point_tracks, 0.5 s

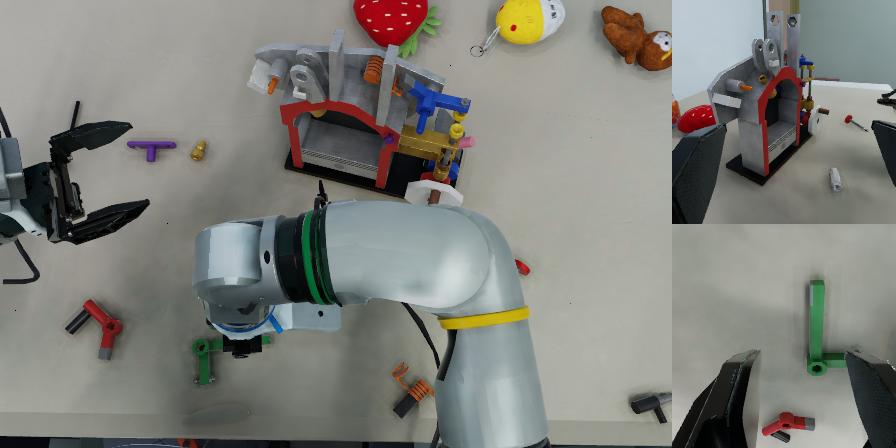R -98 102 598, -13 31 94, 7 95 -30, 49. L -197 -55 539, 94 -35 1, 33 88 -34, 81. Camera 663, 0 -36 -93
0: (240.3, 299.5, 0.485)
1: (242.8, 288.5, 0.608)
2: (244.1, 353.9, 0.587)
10: (9.8, 210.1, 0.538)
11: (139.8, 213.0, 0.521)
12: (118.3, 122.8, 0.556)

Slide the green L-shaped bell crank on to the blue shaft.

0: (208.0, 309.9, 0.484)
1: (226.3, 300.3, 0.609)
2: (228.9, 366.8, 0.585)
10: (9.9, 210.2, 0.538)
11: (140.1, 213.4, 0.521)
12: (118.3, 122.5, 0.556)
